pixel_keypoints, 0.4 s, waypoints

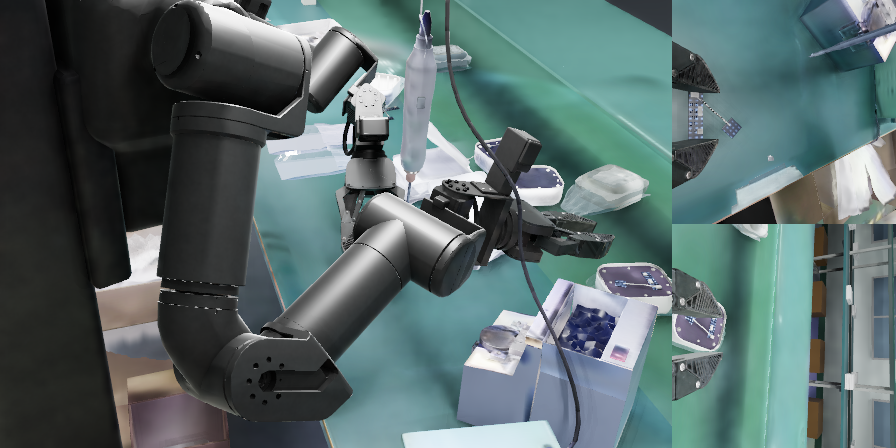R 352 19 1133, 88 7 47, 38 48 -79, 34. L 54 59 1252, 3 97 -22, -100 2 -3, 45. Camera 754, 0 -86 -51

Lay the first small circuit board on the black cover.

R692512500749508498772535502 L565390554578500556605487571
